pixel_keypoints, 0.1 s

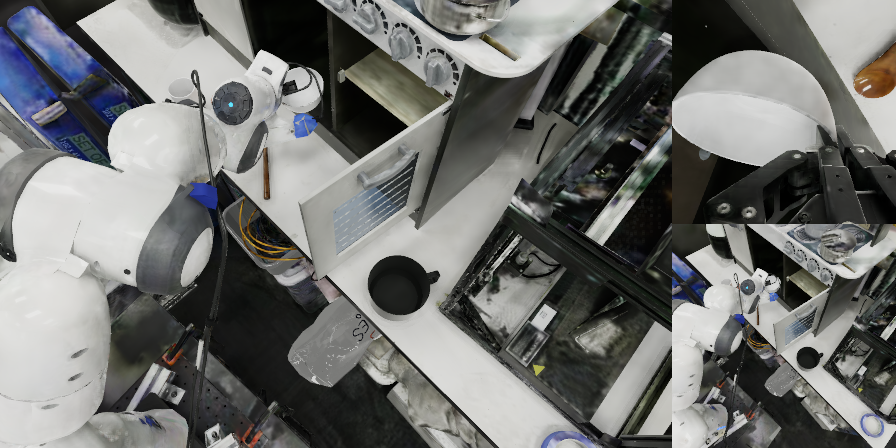R -140 -317 1038, 10 -34 94, -95 23 19, 6. Camera 848, -3 -44 -90

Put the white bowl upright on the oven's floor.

R421313478438306481432309479
